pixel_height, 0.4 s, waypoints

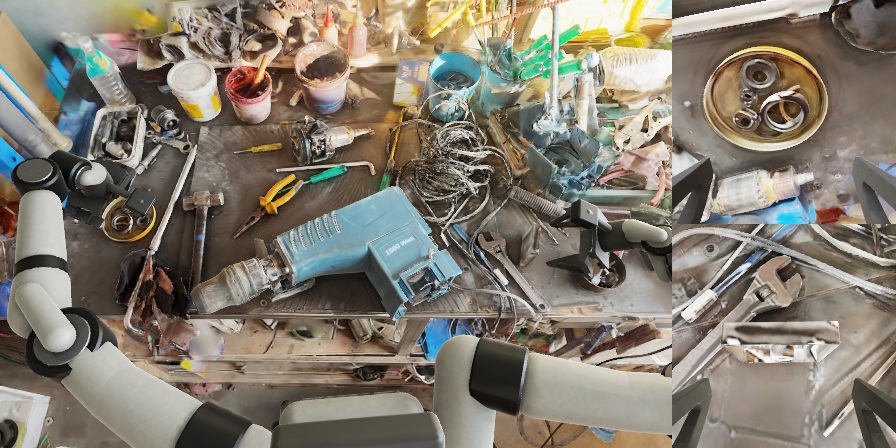R 430 852 386, -68 71 19, 28 1 96, 88. L -477 815 462, -16 99 5, -35 -1 -94, 89. Camera 906, -1 89 45, 100 2 0

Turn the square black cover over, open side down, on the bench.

R547237072486499450502 L112206091500500500501
